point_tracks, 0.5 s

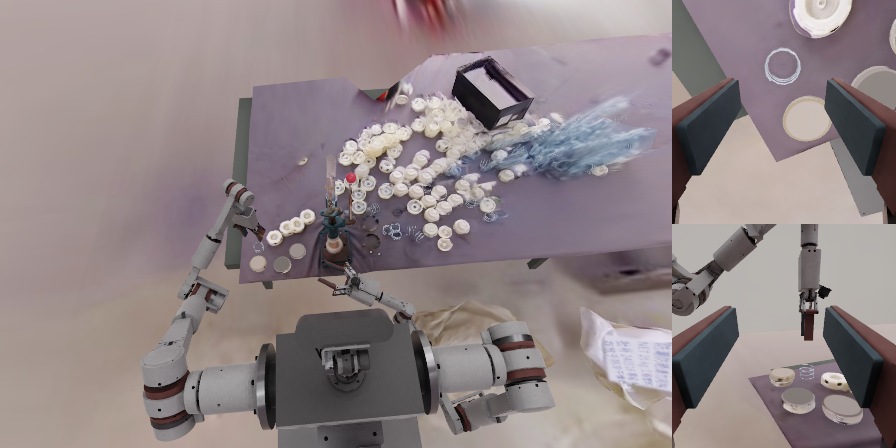R -39 161 1200, -91 -41 -3, 35 -82 46, 55. L -312 46 1338, 2 50 87, 94 29 -19, 55. Camera 1296, -2 -50 -87
0: (356.6, 286.3, 1.204)
1: (320.2, 281.6, 1.183)
2: (328.4, 262.2, 1.217)
10: (245.3, 220.0, 1.234)
11: (261.8, 239.2, 1.331)
12: (244.1, 233.3, 1.345)

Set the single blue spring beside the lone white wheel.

0: (356.8, 286.7, 1.206)
1: (320.3, 282.3, 1.185)
2: (328.6, 262.6, 1.220)
10: (244.9, 219.3, 1.228)
11: (261.7, 238.7, 1.325)
12: (243.6, 232.7, 1.339)
